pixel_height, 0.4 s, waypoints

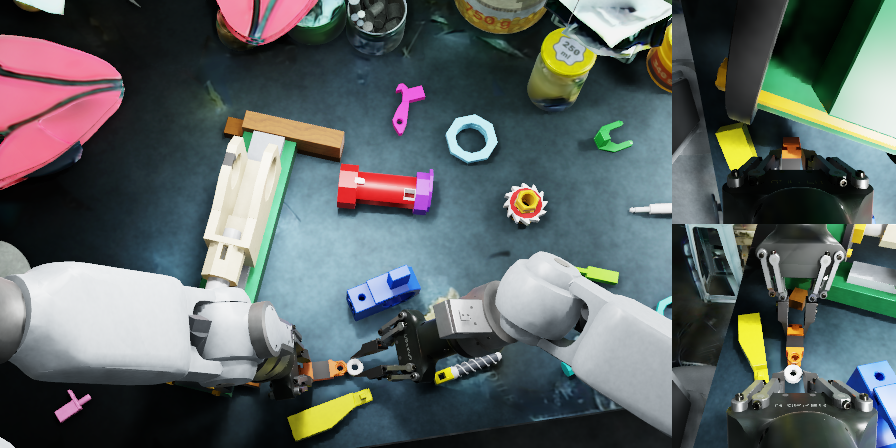R 30 1261 211, -69 72 -12, -18 0 98, 22. L -38 1260 204, 26 96 4, -12 0 99, 23. Camera 1278, 0 95 31, 100 0 0

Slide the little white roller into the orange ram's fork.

R349367017500500500478 L307371018500500500477
